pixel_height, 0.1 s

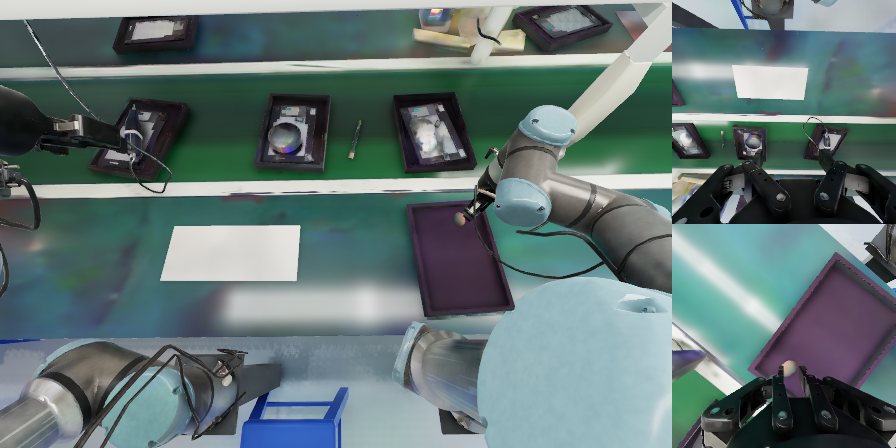R 339 671 333, 0 100 -1, -76 0 -65, 28. L -380 353 293, -1 90 44, -100 0 -3, 87. Camera 753, -2 91 41, 100 2 0

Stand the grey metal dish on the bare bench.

R472211084500500500501
